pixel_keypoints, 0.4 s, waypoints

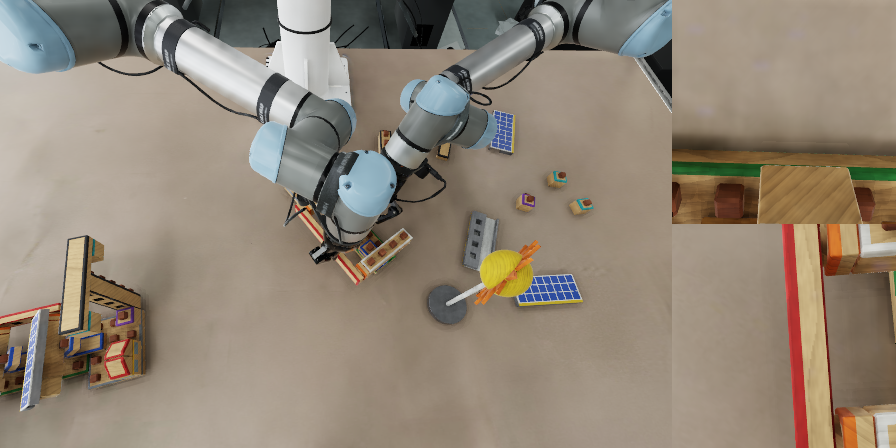R 1 61 667, -11 37 92, 82 -49 30, 17. L 52 -12 705, -42 67 61, 67 68 -29, 32. Camera 697, 5 -43 -90

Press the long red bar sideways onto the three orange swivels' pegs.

R509509484491549483511530490 L550432500526497507520488493
